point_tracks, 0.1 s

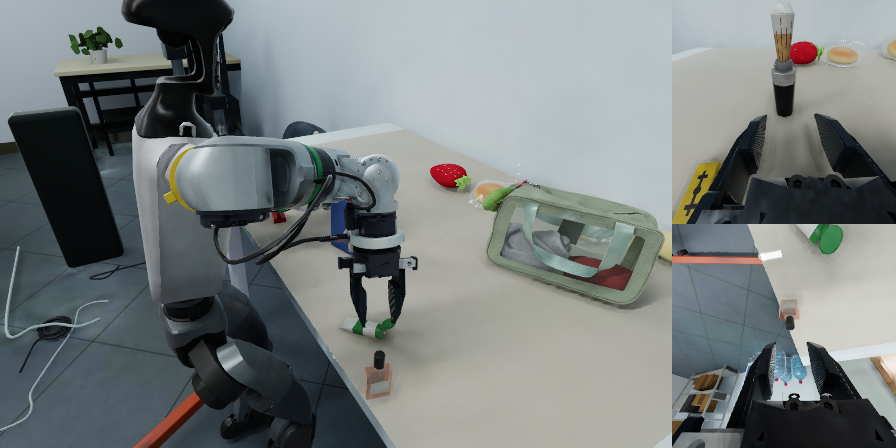R 53 116 503, 5 97 23, 98 -8 16, 35. L 59 -76 1016, 78 -9 62, 60 41 -69, 53. Camera 483, 0 -86 -50
0: (376.2, 223.7, 0.475)
1: (357.1, 319.0, 0.499)
2: (399.0, 313.7, 0.508)
10: (321.2, 196.7, 0.942)
11: (368.4, 199.5, 0.991)
12: (350.2, 189.3, 1.041)

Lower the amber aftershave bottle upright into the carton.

0: (376.3, 223.6, 0.475)
1: (357.5, 318.9, 0.499)
2: (398.9, 313.6, 0.508)
10: (321.2, 196.7, 0.942)
11: (368.3, 199.4, 0.991)
12: (350.3, 189.4, 1.041)
